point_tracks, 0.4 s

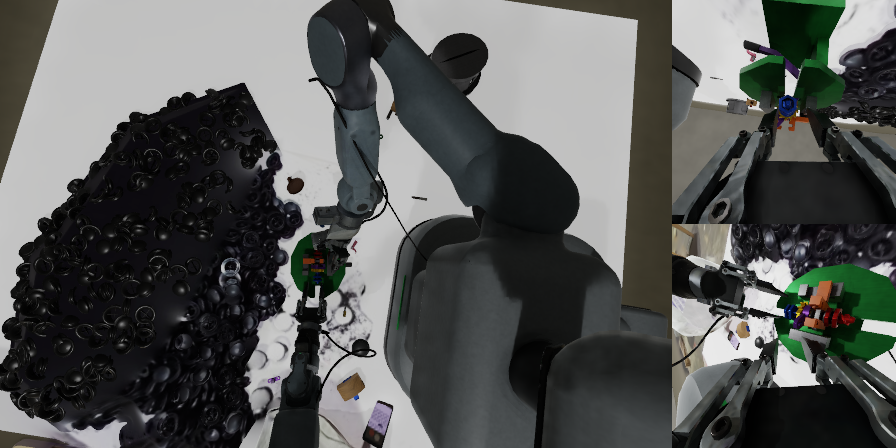R -13 128 967, -21 69 69, -25 -72 64, 34. L -66 189 992, 7 -76 65, -99 2 13, 40. Camera 1187, 0 -12 -99
0: (340.4, 240.6, 0.884)
1: (333.9, 274.2, 0.950)
2: (329.6, 259.7, 0.984)
10: (310.0, 322.7, 0.914)
11: (305.2, 285.4, 0.996)
12: (324.2, 285.4, 0.988)

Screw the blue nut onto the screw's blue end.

0: (340.5, 240.6, 0.884)
1: (334.0, 274.3, 0.949)
2: (329.6, 259.6, 0.984)
10: (321.1, 323.6, 0.917)
11: (308.6, 286.1, 0.987)
12: (328.3, 285.6, 0.997)
